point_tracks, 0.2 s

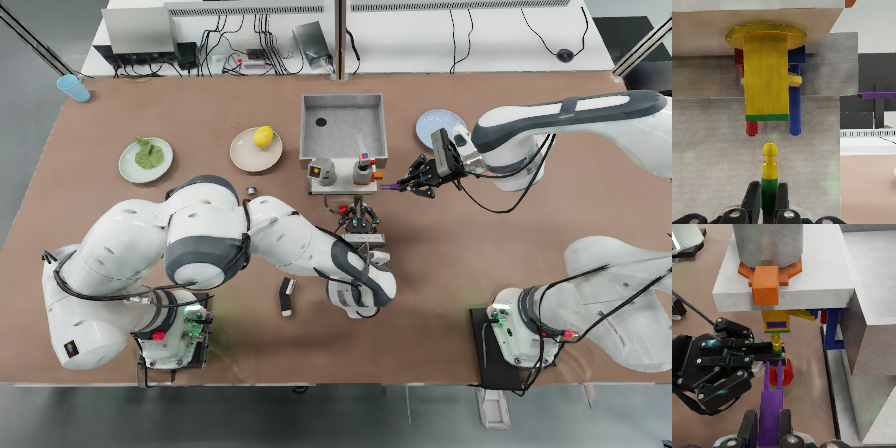R 194 -112 819, -74 27 61, -4 -93 36, 15. L 71 -77 891, -2 -96 27, 100 -1 2, 10. Camera 937, -1 -35 -94
0: (443.2, 169.2, 0.745)
1: (403.6, 190.6, 0.812)
2: (402.1, 179.9, 0.825)
10: (360.1, 236.8, 0.859)
11: (363.4, 199.7, 0.891)
12: (353.9, 199.8, 0.891)

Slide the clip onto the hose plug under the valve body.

0: (442.3, 168.8, 0.744)
1: (402.3, 187.9, 0.814)
2: (401.5, 181.8, 0.821)
10: (360.3, 237.1, 0.859)
11: (361.9, 199.9, 0.891)
12: (355.6, 200.0, 0.891)
